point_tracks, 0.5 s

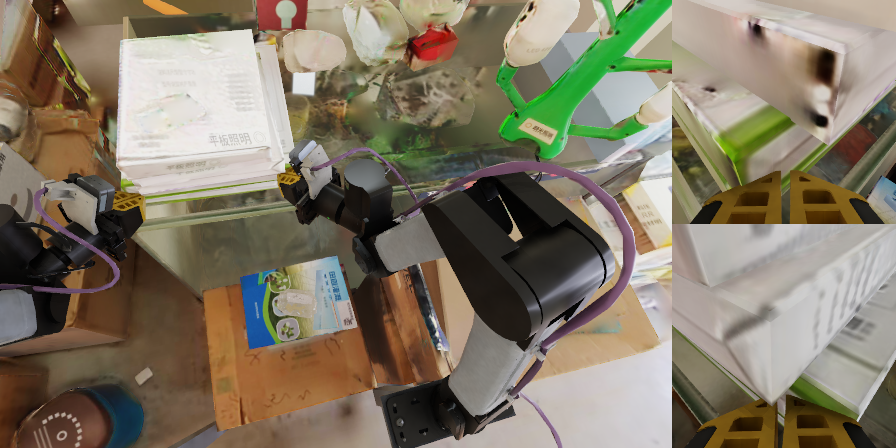R -92 -83 623, -81 -45 38, 58 -72 39, 0. L -328 -38 579, 46 -63 63, 85 50 -13, 0. Camera 615, 12 -40 -91
0: (339.2, 205.9, 0.578)
1: (280.5, 180.7, 0.619)
2: (287.6, 173.3, 0.627)
10: (68.6, 249.7, 0.504)
11: (141.8, 203.7, 0.578)
12: (132.3, 197.7, 0.581)

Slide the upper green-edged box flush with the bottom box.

0: (336.1, 202.2, 0.586)
1: (278.7, 178.7, 0.630)
2: (285.8, 171.5, 0.638)
10: (64.8, 244.8, 0.503)
11: (137.8, 199.3, 0.579)
12: (128.1, 193.5, 0.581)
